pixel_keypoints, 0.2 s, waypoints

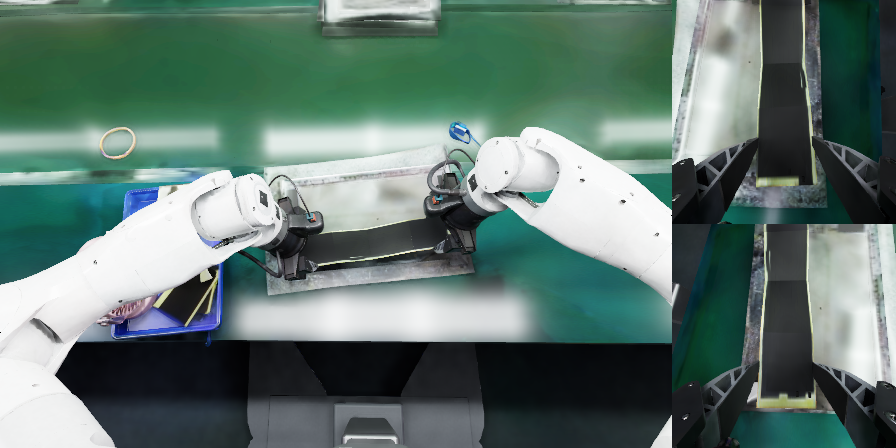R 193 13 805, -28 39 88, -14 -92 36, 62. L -50 49 808, 40 29 87, 12 92 -36, 62. Camera 832, -6 -35 -93

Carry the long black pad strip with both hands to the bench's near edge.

R636485494605550497597497493 L442524496476575499473522494
